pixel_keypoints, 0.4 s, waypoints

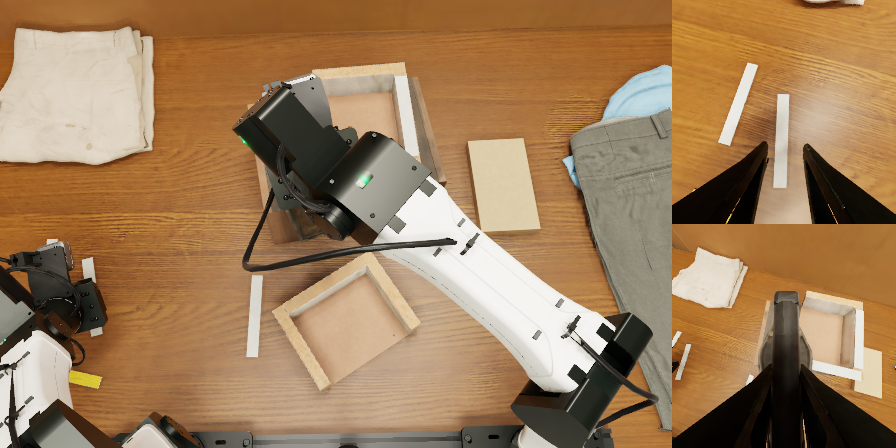R -34 -83 685, -16 -29 94, 95 -30 7, 26. L -390 108 872, -13 -20 97, 96 -26 7, 38. Camera 907, -1 -35 -94

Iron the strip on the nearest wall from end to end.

R489440514468412514483404511 L221647500266598500231611500
